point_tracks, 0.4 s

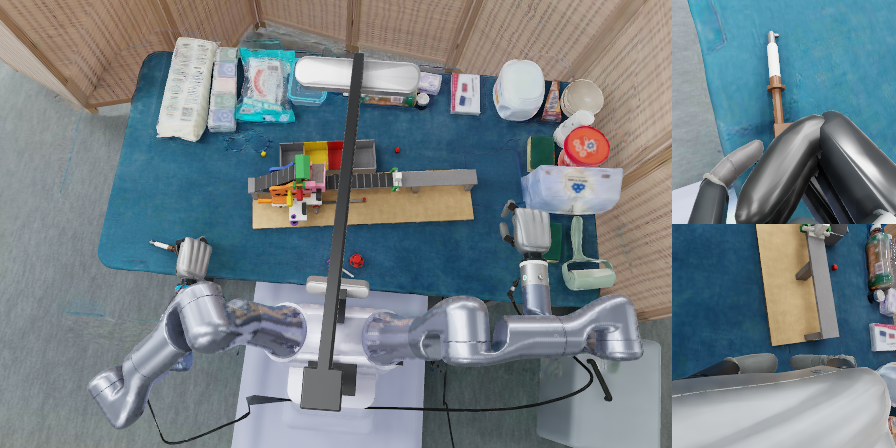R 411 -10 1177, -42 -18 89, 10 -98 -15, 12, tips -10 102 112, -23 122 132, -28 81 85, -45 82 78, -63 85 73. L -394 80 1300, -37 -5 93, 37 -93 9, 37, tips -4 90 124, 14 126 148, 16 84 79, 34 89 74, 51 87 66. Camera 1304, 0 -29 -96
0: (542.5, 229.3, 1.070)
1: (502.1, 226.5, 1.179)
2: (504.1, 213.6, 1.174)
3: (-0.010, 0.102, 0.112)
4: (-0.023, 0.122, 0.132)
5: (-0.028, 0.081, 0.085)
6: (-0.045, 0.082, 0.078)
7: (-0.063, 0.085, 0.073)
10: (194.8, 258.7, 1.189)
11: (194.8, 243.7, 1.303)
12: (186.5, 263.2, 1.298)
13: (-0.004, 0.090, 0.124)
14: (0.014, 0.126, 0.148)
15: (0.016, 0.084, 0.079)
16: (0.034, 0.089, 0.074)
17: (0.051, 0.087, 0.066)

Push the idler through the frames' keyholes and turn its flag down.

0: (544.0, 228.9, 1.068)
1: (503.5, 225.2, 1.177)
2: (505.5, 212.8, 1.172)
4: (-0.023, 0.123, 0.133)
10: (195.7, 258.3, 1.189)
11: (196.3, 242.2, 1.304)
12: (187.0, 263.9, 1.298)
